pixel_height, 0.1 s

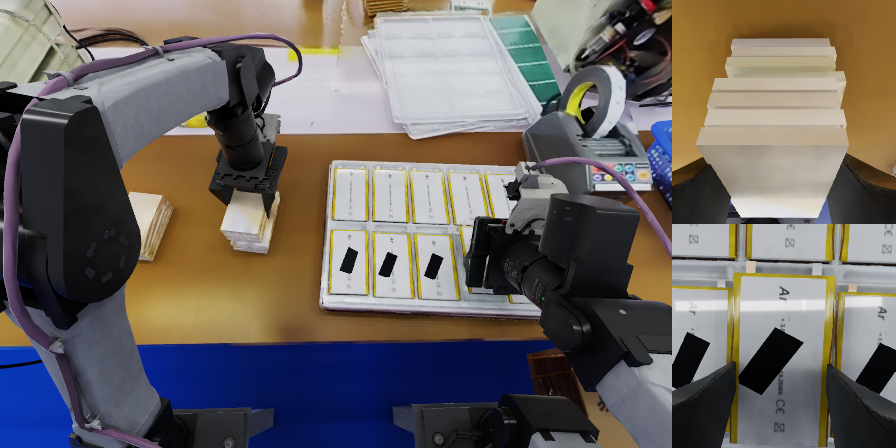R 239 483 190, 2 72 69, 100 0 -3, 59. L -144 497 293, -1 100 -3, 99 1 -13, 56. Camera 551, 0 89 46, 100 0 0

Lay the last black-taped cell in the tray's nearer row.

R486261065500500500486 L252205060502500499489
